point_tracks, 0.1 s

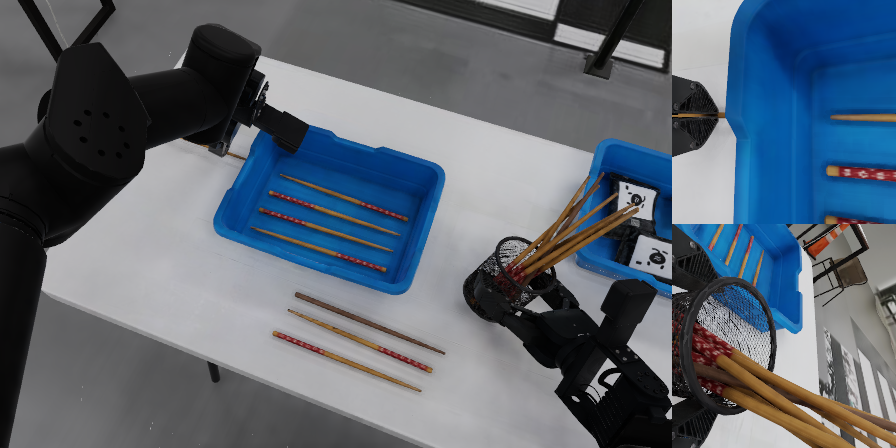R 240 69 800, -35 -56 75, 91 -1 41, 86. L -202 -135 977, -25 26 93, -38 86 -34, 5. Camera 835, 0 -46 -89
0: (556.7, 330.9, 0.710)
1: (473.1, 274.0, 0.778)
2: (530.9, 270.5, 0.822)
10: (225.2, 117.1, 0.865)
11: (218.0, 152.7, 0.973)
12: (224.3, 141.4, 0.981)

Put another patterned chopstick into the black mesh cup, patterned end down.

0: (556.7, 331.1, 0.710)
1: (484.9, 273.4, 0.787)
2: (520.2, 271.2, 0.813)
10: (212.6, 86.7, 0.811)
11: (208.3, 126.9, 0.920)
12: (213.6, 117.2, 0.927)
